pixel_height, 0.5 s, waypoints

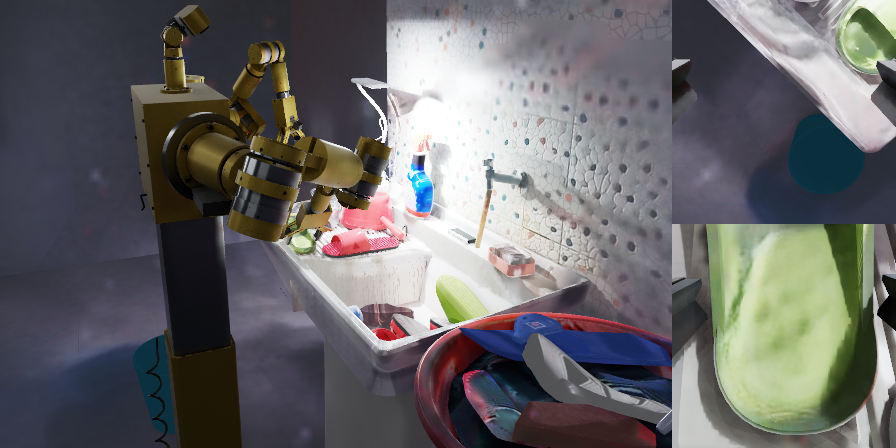R -108 694 1751, -25 71 66, 93 0 36, 85. L -144 514 2004, 14 99 -5, -39 1 -92, 88. Camera 881, 0 34 94, 100 0 0

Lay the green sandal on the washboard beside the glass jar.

R303233213500500500503 L294163369500500499502
